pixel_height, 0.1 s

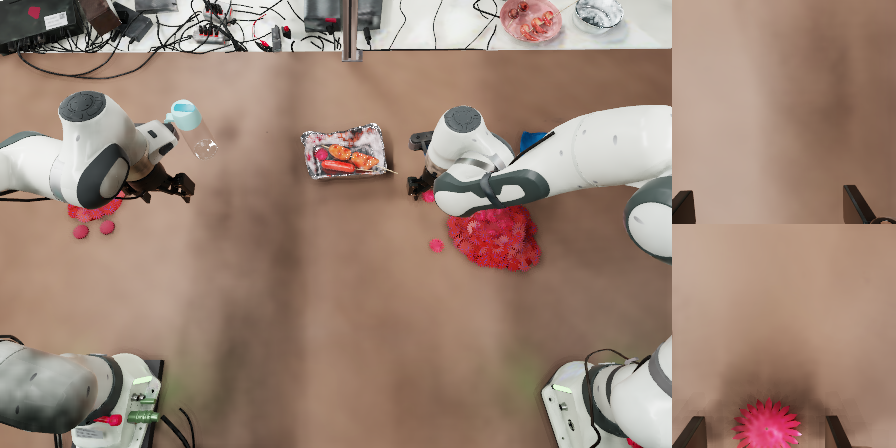R 226 1058 494, 0 100 0, 99 0 15, 72. L -404 888 410, 0 100 0, 100 0 -1, 87. Camera 1070, -2 93 36, 100 2 0

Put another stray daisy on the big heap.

R430195013499500500459 L169199182500500500501
